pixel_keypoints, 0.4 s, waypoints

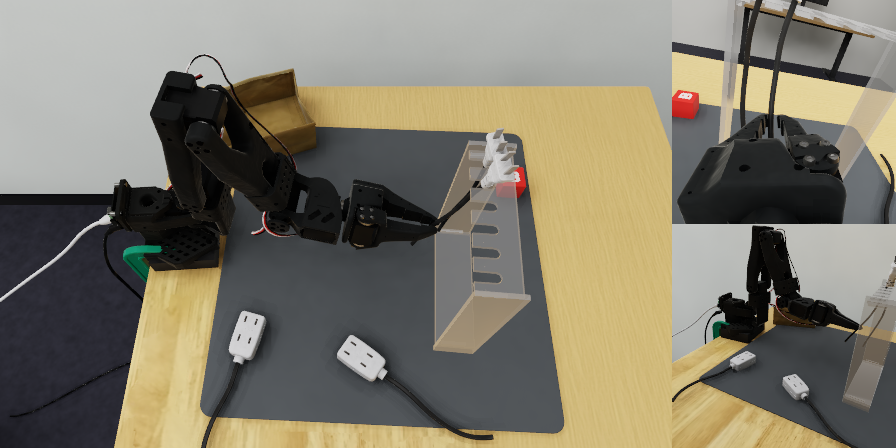R 97 8 528, 98 20 5, -12 75 -65, 7. Camera 578, 0 -45 -89

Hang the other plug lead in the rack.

R485477507595500502596521510
